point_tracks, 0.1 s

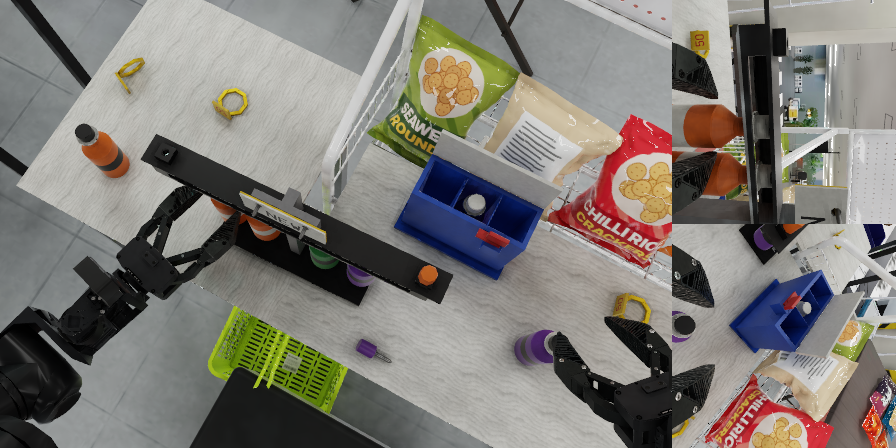R 302 127 759, -20 -46 86, 96 -28 7, 61. L -161 -37 897, 68 -70 21, 73 66 -18, 57. Camera 975, 0 -26 -96
0: (645.8, 397.8, 0.656)
1: (552.7, 338.4, 0.757)
2: (614.5, 318.7, 0.762)
10: (162.4, 257.6, 0.872)
11: (242.9, 215.8, 0.890)
12: (205.6, 181.1, 0.904)

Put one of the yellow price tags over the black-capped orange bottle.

0: (645.8, 397.8, 0.656)
1: (552.5, 338.4, 0.756)
2: (614.9, 318.6, 0.762)
10: (144.6, 274.5, 0.861)
11: (226.2, 230.7, 0.882)
12: (187.3, 196.0, 0.897)
